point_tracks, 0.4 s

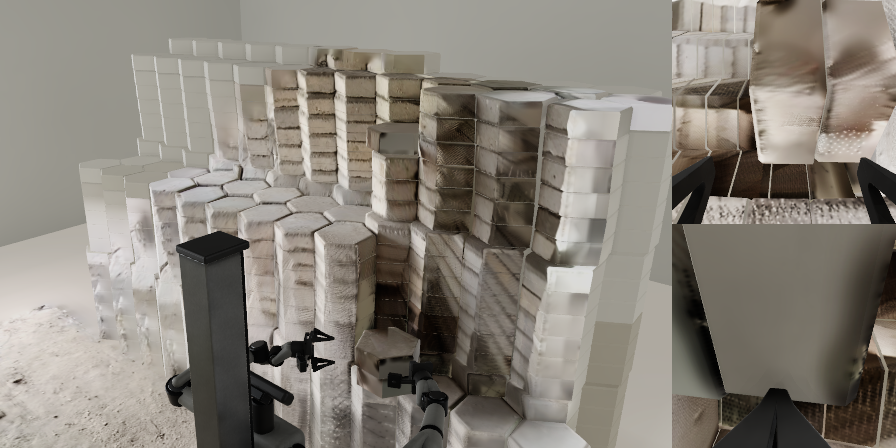R 255 463 2001, -14 -19 97, 0 -98 -19, 0. L -16 427 2081, 100 2 -8, 1 94 34, 90. Base. Camera 1740, 0 -94 -34
0: (424.8, 383.0, 1.884)
1: (414.5, 369.7, 2.003)
2: (414.6, 363.9, 1.999)
10: (296.0, 349.4, 2.090)
11: (331.5, 364.6, 2.100)
12: (331.1, 336.3, 2.063)
base: (0.000, 0.000, 0.000)

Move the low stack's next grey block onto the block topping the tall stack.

0: (415.0, 384.4, 1.876)
1: (409.2, 370.9, 1.996)
2: (409.4, 365.1, 1.992)
10: (296.0, 349.3, 2.091)
11: (331.5, 364.6, 2.100)
12: (331.1, 336.2, 2.063)
base: (0.000, 0.000, -0.002)
